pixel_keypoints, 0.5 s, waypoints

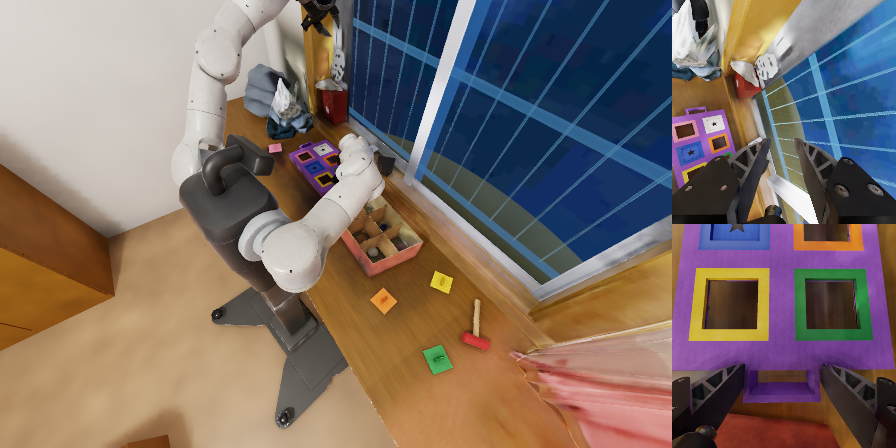R 38 -179 1160, -13 39 91, 85 -44 31, 76. L -8 -672 857, 48 2 87, 76 -50 -41, 32. Camera 913, 0 -58 -82

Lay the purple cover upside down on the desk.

R528421418504434412514428416 L478171500502205502493219497
